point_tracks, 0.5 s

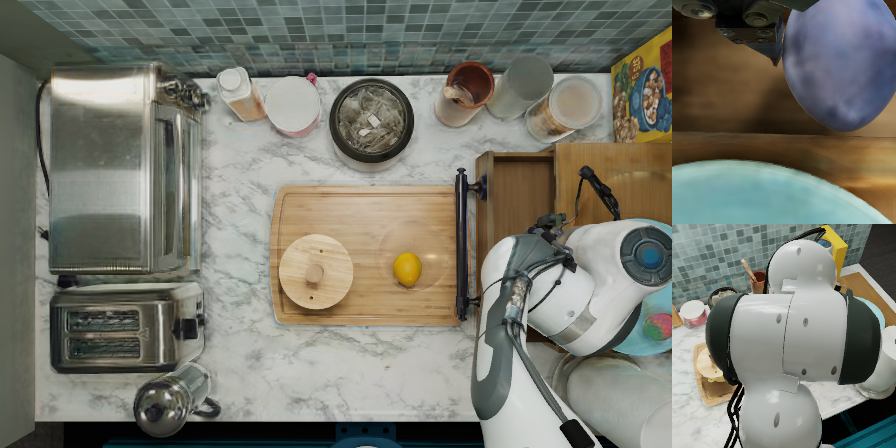R 370 60 909, 5 7 100, -1 -100 7, 67. Camera 1051, -4 -4 -100
0: (557.4, 255.3, 0.790)
1: (532.4, 278.7, 0.906)
2: (530.6, 232.4, 0.912)

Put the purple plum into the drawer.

0: (535.6, 255.6, 0.871)
1: (514.0, 265.3, 0.990)
2: (513.7, 242.1, 0.991)
